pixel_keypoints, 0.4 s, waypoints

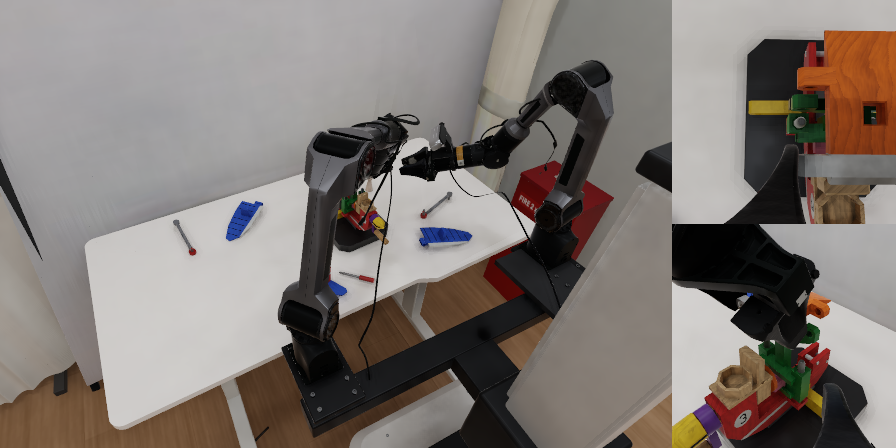R 187 -155 1083, -91 10 41, 24 -67 70, 35. L 66 -121 1067, -24 34 91, 86 -36 36, 74. Camera 840, 0 -73 -68

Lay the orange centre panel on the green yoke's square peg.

R615402500568421503571406497 L539404508536429505511444508
